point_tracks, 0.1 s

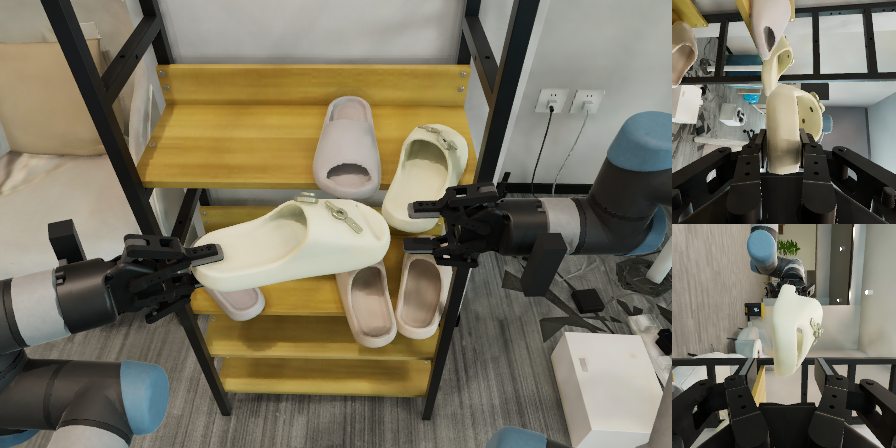R 105 6 656, -100 1 0, -1 -70 -72, 56. L -153 49 601, 91 -22 35, 9 -72 -69, 28. Camera 1401, -1 -69 -72
0: (509.6, 227.3, 0.656)
1: (413.9, 247.9, 0.683)
2: (420.3, 207.3, 0.629)
10: (98.6, 292.2, 0.559)
11: (205.6, 251.7, 0.585)
12: (208.9, 278.2, 0.618)

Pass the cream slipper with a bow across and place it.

0: (508.8, 227.5, 0.654)
1: (412.9, 248.1, 0.681)
2: (419.1, 207.4, 0.627)
10: (98.6, 292.3, 0.559)
11: (206.6, 259.6, 0.594)
12: (208.0, 270.8, 0.608)
